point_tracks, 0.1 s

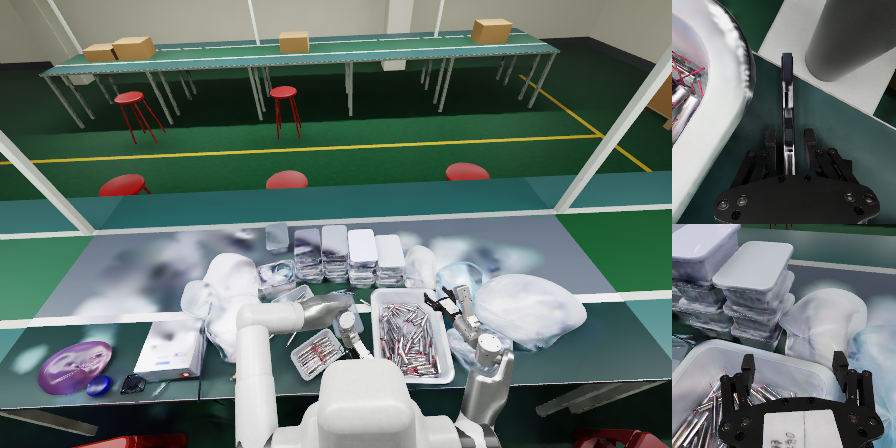R 365 254 1038, -29 -46 84, 95 -24 20, 70. L 100 547 1055, 32 91 27, -85 40 -34, 25. Camera 1161, -3 -69 -72
0: (457.5, 317.7, 0.938)
1: (425.2, 297.0, 1.029)
2: (446.8, 290.0, 1.047)
10: (353.3, 345.8, 1.023)
11: (357.9, 375.0, 1.047)
12: (368.0, 368.0, 1.063)

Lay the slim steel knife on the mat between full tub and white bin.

10: (353.3, 346.3, 1.025)
11: (357.9, 375.4, 1.050)
12: (367.8, 368.4, 1.066)
